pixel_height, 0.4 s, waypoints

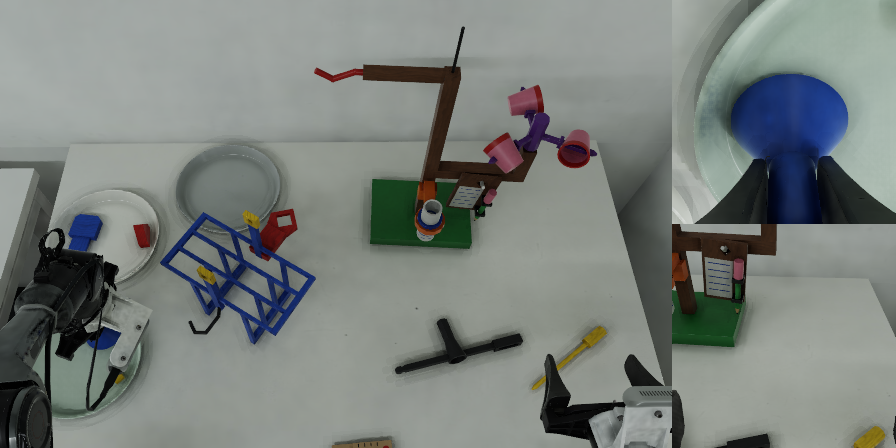R 300 699 204, 2 34 94, 100 -2 -1, 87. L -366 863 323, -23 97 8, -30 1 -95, 19. Camera 912, 0 87 50, 100 0 0

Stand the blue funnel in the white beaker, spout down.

R548317253516464464501 L087291148524468482487
